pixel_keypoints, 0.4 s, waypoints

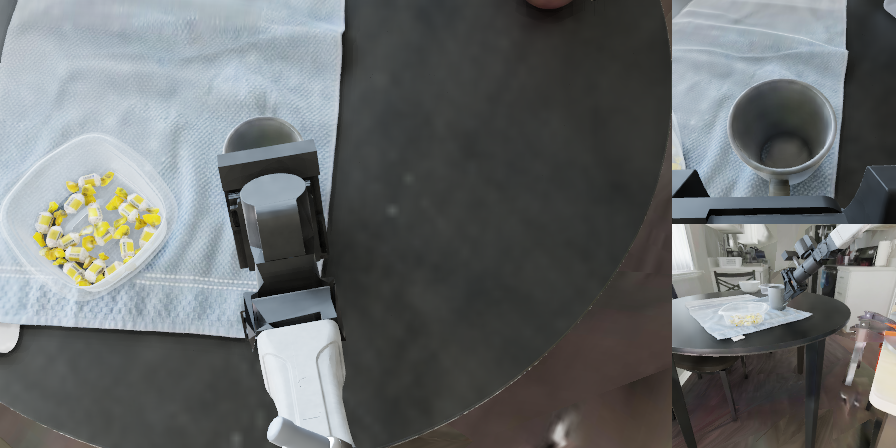R -63 0 1002, -14 -50 85, 98 -17 7, 42. Camera 1003, 0 -36 -93

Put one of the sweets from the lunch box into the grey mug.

R446590421406499429462484429
